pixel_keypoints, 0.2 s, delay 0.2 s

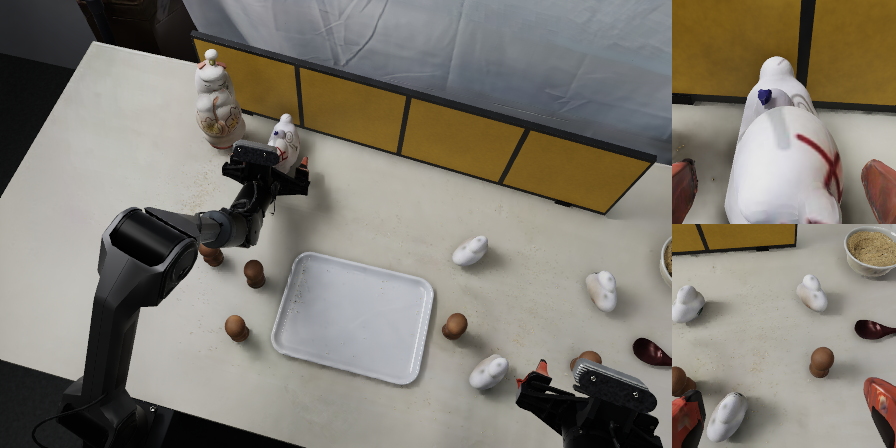R 317 207 741, 30 -34 89, 93 33 -18, 99. L -112 -127 1105, 23 -62 76, 97 23 -10, 96. Camera 985, 0 -43 -90

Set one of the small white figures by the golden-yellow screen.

R753834500697712500792766499 L426425384486387391422359400
